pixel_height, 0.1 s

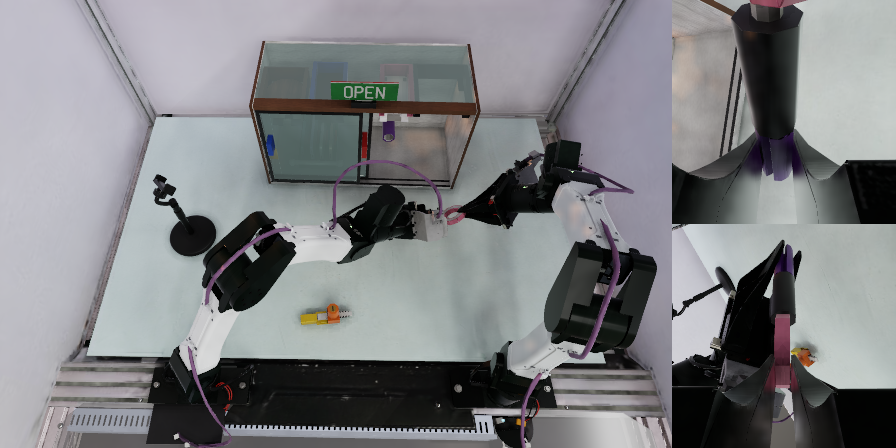R 258 787 495, -65 64 41, 49 77 -41, 10. L 163 877 544, 75 44 49, 13 63 -76, 19. Camera 955, -2 86 51, 100 2 0

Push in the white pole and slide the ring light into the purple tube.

R466212165498501499490 L415215074499500498481
